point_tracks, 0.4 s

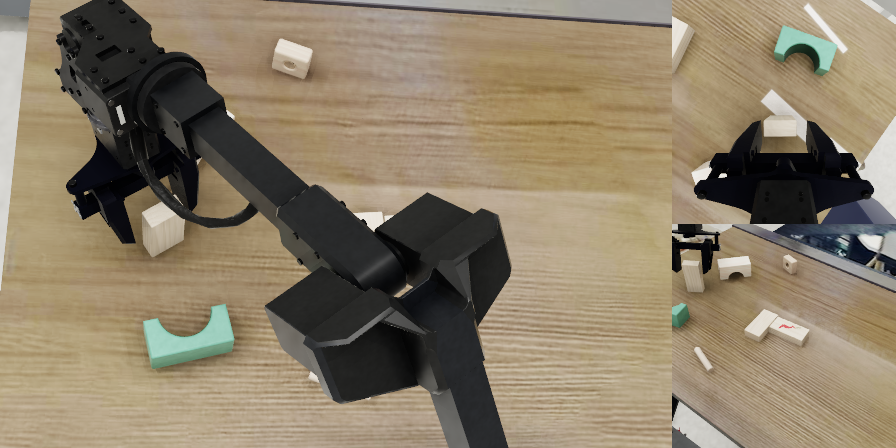R -131 -12 747, 6 65 76, -81 47 -34, 44. Camera 738, 15 -40 -90
0: (115.5, 81.2, 0.656)
1: (190.5, 186.8, 0.758)
2: (111.8, 229.0, 0.736)

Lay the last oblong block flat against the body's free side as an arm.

0: (117.2, 97.4, 0.673)
1: (190.0, 197.8, 0.775)
2: (116.8, 239.1, 0.754)
